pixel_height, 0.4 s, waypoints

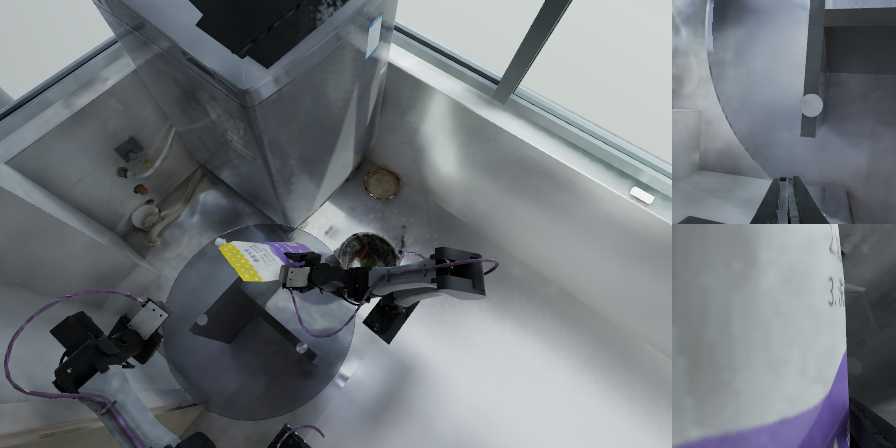R -139 956 287, -84 33 43, 19 -57 80, 49. L -435 875 108, 10 88 47, 81 21 -56, 0. Camera 1116, 0 92 39, 100 0 0

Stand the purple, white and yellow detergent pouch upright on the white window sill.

R290252221461514535460 L147328249501498508500
